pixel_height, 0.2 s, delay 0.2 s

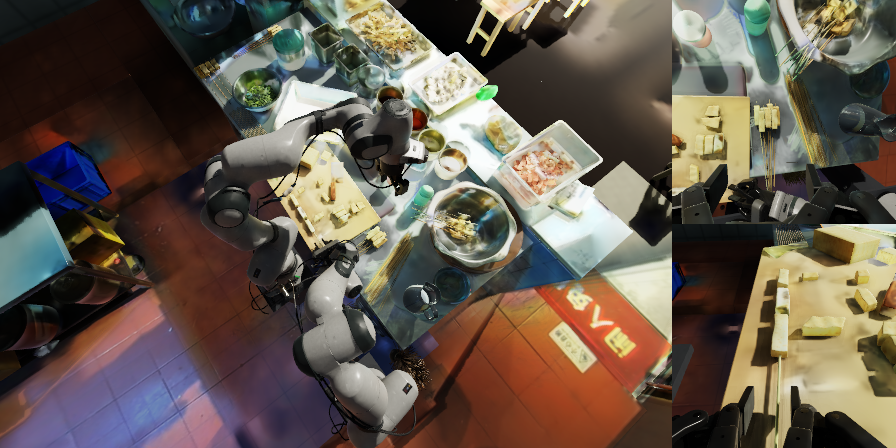R -76 1396 352, -43 58 69, 85 1 52, 36. L 189 979 446, 11 98 -16, 55 -20 -81, 72. Camera 1440, 0 95 30, 100 0 0

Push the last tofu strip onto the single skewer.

R322244135500499500501 L391187461500500500501
